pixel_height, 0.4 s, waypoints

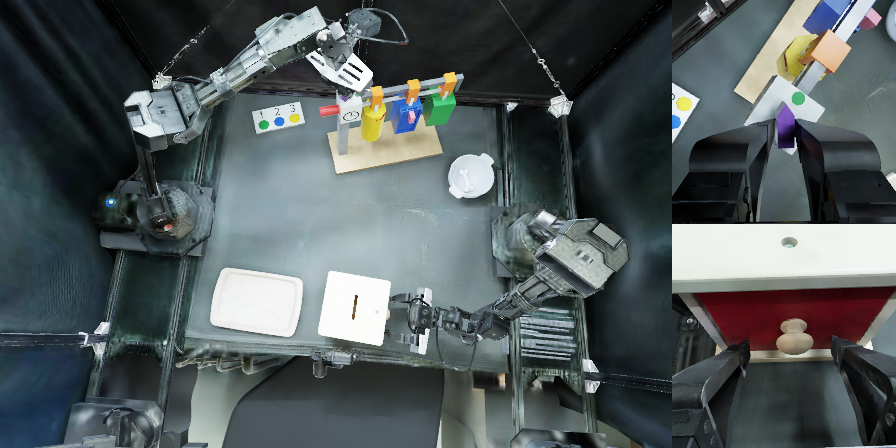R 124 1016 51, -88 46 15, 17 0 99, 64. L 25 756 511, 26 96 11, 73 -13 -67, 12. Camera 1054, 0 96 27, 100 0 0

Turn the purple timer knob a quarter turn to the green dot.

R387315022501500494501 L348091301522576508494
